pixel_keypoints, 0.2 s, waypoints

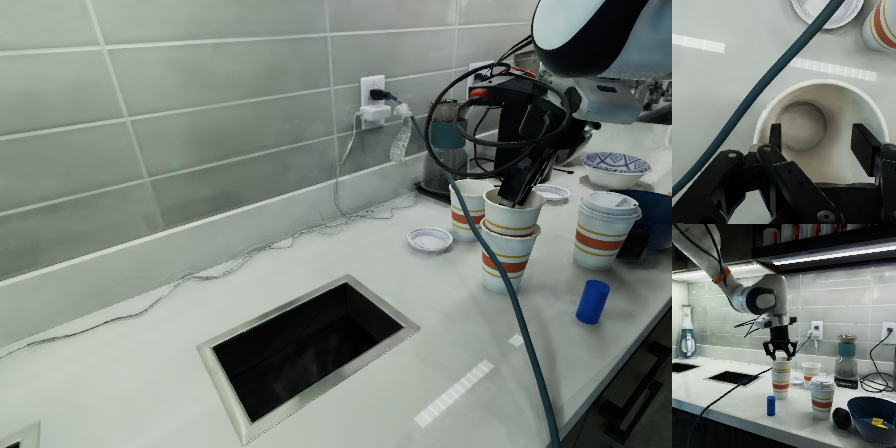R 278 -30 560, -10 78 62, 70 -39 60, 52. Camera 397, -6 -89 -46

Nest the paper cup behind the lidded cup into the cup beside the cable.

R711386504665499509681475504
